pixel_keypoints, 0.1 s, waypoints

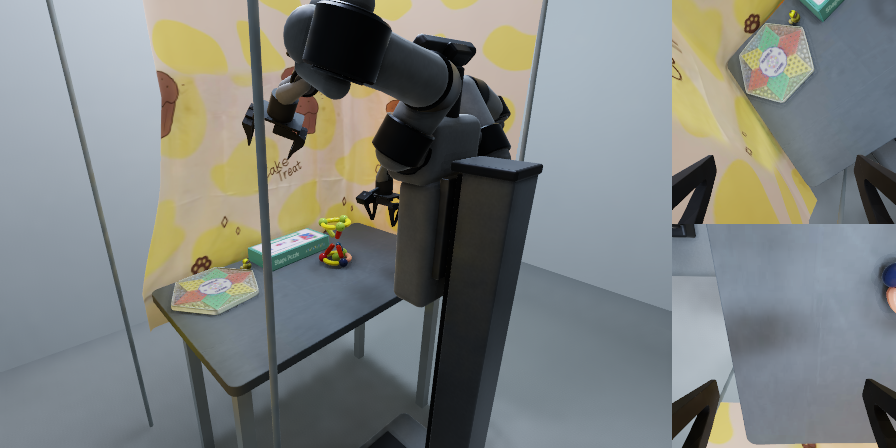R 155 -14 1173, 0 95 32, -66 -24 71, 89. L -151 -176 812, -36 63 69, 93 31 21, 89. Camera 607, 0 -94 -34

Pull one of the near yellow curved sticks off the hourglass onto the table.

R552450511555511507534493512 L457297535459380522420343538
